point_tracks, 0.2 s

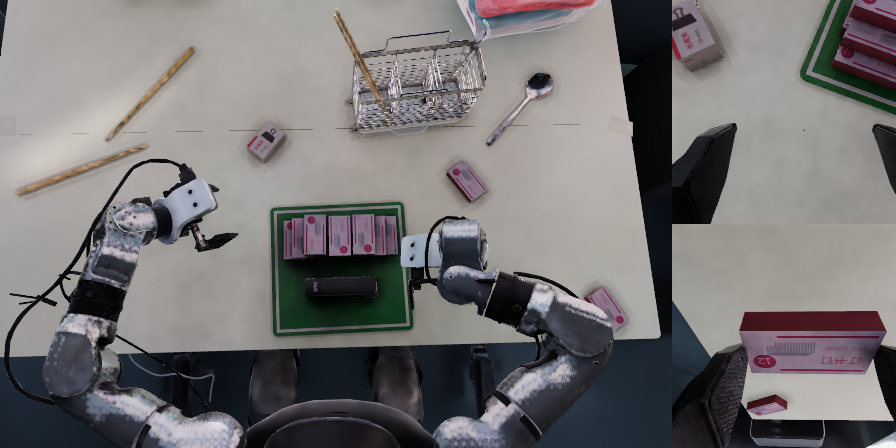R 208 59 782, 28 21 94, 5 -98 21, 67. L -181 -17 794, 63 -14 76, 42 89 -18, 78. Camera 863, 1 -21 -98
0: (464.8, 249.2, 0.669)
1: (467.4, 289.3, 0.773)
2: (467.0, 234.5, 0.791)
10: (155.0, 223.5, 0.702)
11: (234.7, 240.6, 0.784)
12: (211.9, 186.5, 0.803)

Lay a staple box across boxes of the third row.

0: (442.2, 242.5, 0.665)
1: (448.0, 279.4, 0.770)
2: (447.7, 232.1, 0.786)
10: (155.1, 223.4, 0.702)
11: (235.0, 240.8, 0.784)
12: (211.9, 186.1, 0.802)
